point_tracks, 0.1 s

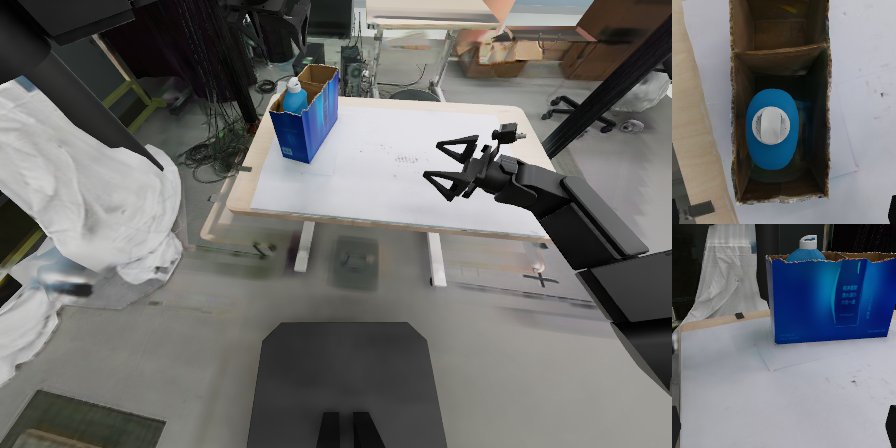R 217 -140 464, -88 -38 29, 48 -76 44, 98. L -114 -374 442, 15 15 98, 93 32 -19, 100. Base. Camera 485, -1 -50 -87
0: (496.2, 177.4, 0.429)
1: (428.0, 177.9, 0.438)
2: (442.7, 143.7, 0.490)
10: (249.1, -33.4, 0.324)
11: (307.0, 48.0, 0.430)
12: (256.1, 39.1, 0.453)
base: (0.000, 0.000, 0.000)

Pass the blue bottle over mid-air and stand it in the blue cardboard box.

0: (496.2, 177.4, 0.429)
1: (427.8, 178.2, 0.437)
2: (442.8, 143.5, 0.491)
10: (248.4, -36.6, 0.322)
11: (306.8, 46.0, 0.428)
12: (255.5, 36.9, 0.450)
